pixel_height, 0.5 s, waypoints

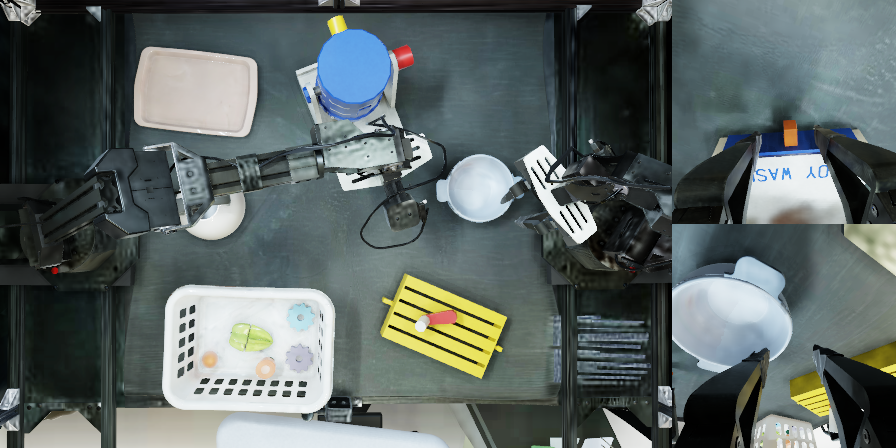R 306 772 33, -22 97 -14, 54 0 -84, 32. L 82 829 116, 2 100 0, -94 2 -35, 42. Camera 870, 1 100 1, 100 -1 0

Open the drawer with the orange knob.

R514210098500500500499 L375165023500499503501
